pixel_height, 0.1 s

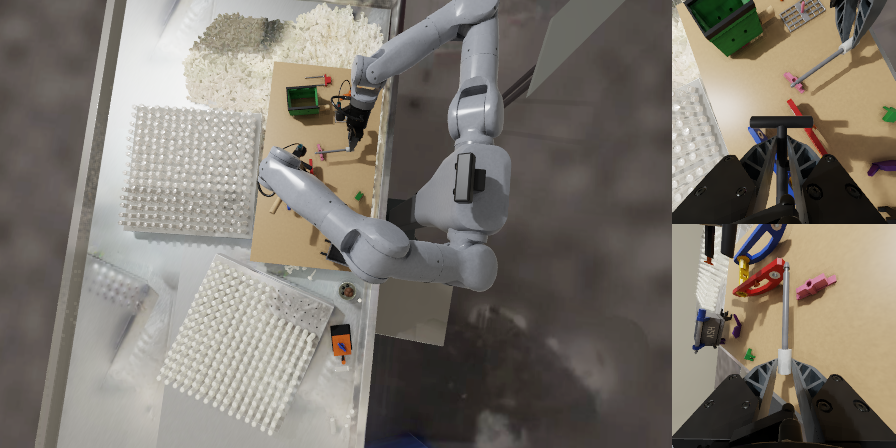R 51 1034 331, -18 74 -65, -9 64 76, 15. L -125 982 240, 5 96 26, 88 8 -47, 12. Camera 1167, 0 100 7, 100 0 0

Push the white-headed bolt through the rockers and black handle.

R352160117491502501485 L294171161477497503488
